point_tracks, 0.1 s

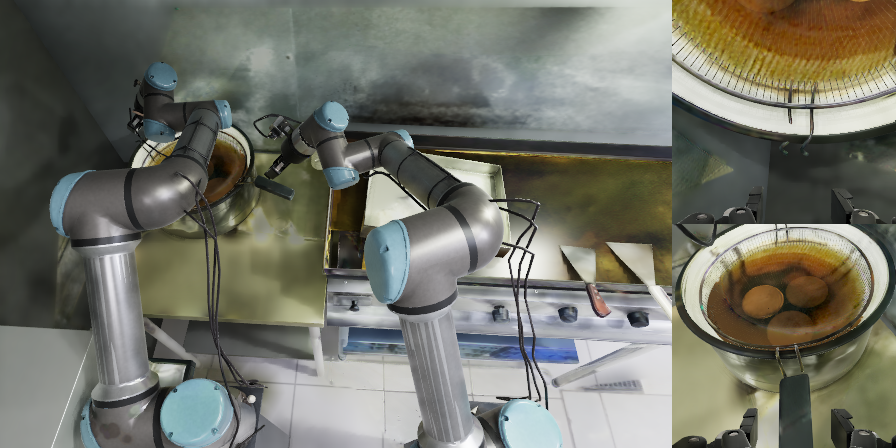R -178 -159 1185, -56 28 78, 44 -70 57, 56. L -619 -318 1303, -57 20 80, -40 79 -48, 52. Camera 1213, 0 -52 -86
0: (293.9, 151.0, 1.091)
1: (267.1, 176.9, 1.163)
2: (280.9, 160.6, 1.206)
10: (147.9, 107.3, 1.207)
11: (133.1, 131.1, 1.286)
12: (147.2, 115.9, 1.320)

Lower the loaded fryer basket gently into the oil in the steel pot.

done
